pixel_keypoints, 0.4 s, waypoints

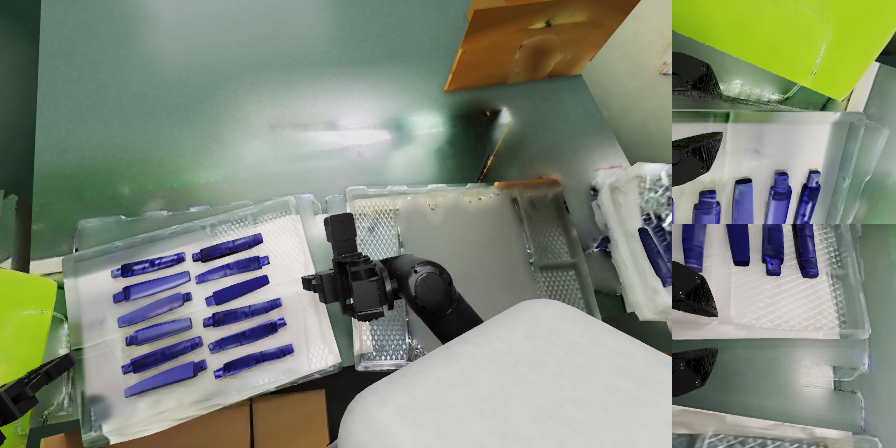R -41 118 826, -34 5 94, 92 -17 34, 31. L -560 278 768, 4 -21 98, 90 -41 -12, 30. Camera 859, 0 -36 -93

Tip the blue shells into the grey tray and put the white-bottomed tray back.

R501583509474579509492572506 L182750510240689509224700508
